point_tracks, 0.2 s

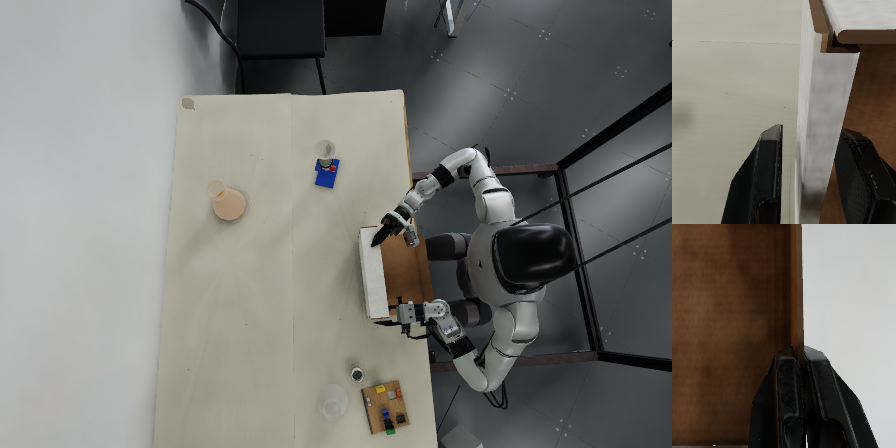R 107 56 1031, -68 71 -16, -3 -24 -97, 2. L 116 265 1042, -97 13 21, -8 -96 26, 23. Camera 1143, 0 -25 -97
0: (402.0, 213.8, 1.050)
1: (373.8, 244.8, 1.042)
2: (374.4, 243.3, 1.020)
10: (419.8, 313.7, 1.017)
11: (376.1, 309.4, 1.047)
12: (377.7, 325.0, 1.036)

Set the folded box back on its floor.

0: (402.0, 213.8, 1.050)
1: (373.8, 244.7, 1.041)
2: (374.4, 243.4, 1.021)
10: (430.7, 313.5, 1.011)
11: (386.4, 309.0, 1.042)
12: (388.2, 325.0, 1.031)
